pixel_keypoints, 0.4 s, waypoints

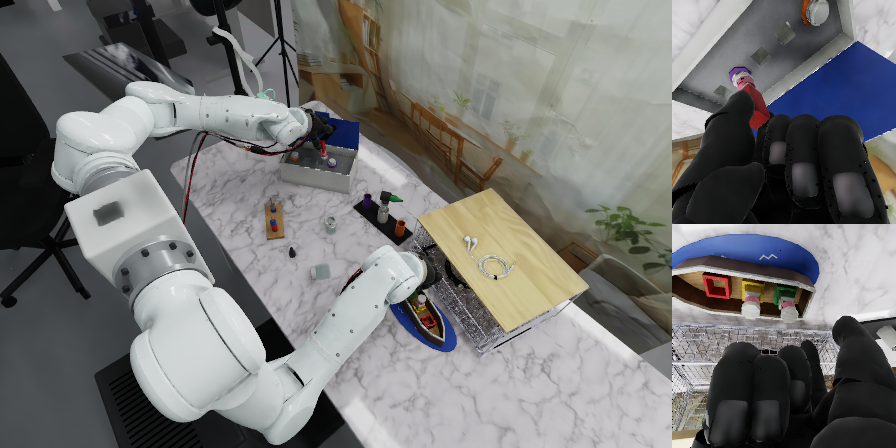R 185 121 947, -30 1 95, -95 -6 -30, 26, tips 1 -125 193, 18 -151 189, 11 -119 114, 15 -111 103, 21 -115 96. L -49 -262 1184, 13 59 79, 32 -78 53, 16, tips -22 142 198, -17 157 198, -11 118 119, -7 114 105, 2 117 92. Camera 964, 0 -60 -80

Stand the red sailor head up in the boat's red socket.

R595564519566538504553538484t501500500i500501500r500500500 L468356450490395435487403445t500500500l500500500
